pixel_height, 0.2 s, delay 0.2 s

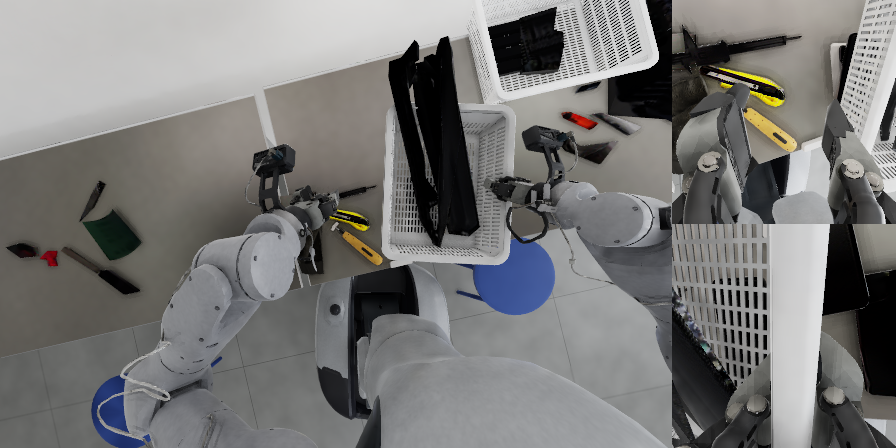R 323 608 97, -33 86 38, 93 36 -1, 6. L -44 516 54, 31 85 43, 91 -40 14, 43. Camera 768, -4 100 1, 100 4 0

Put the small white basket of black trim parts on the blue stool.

R518191159500512499494 L323198251500500501499
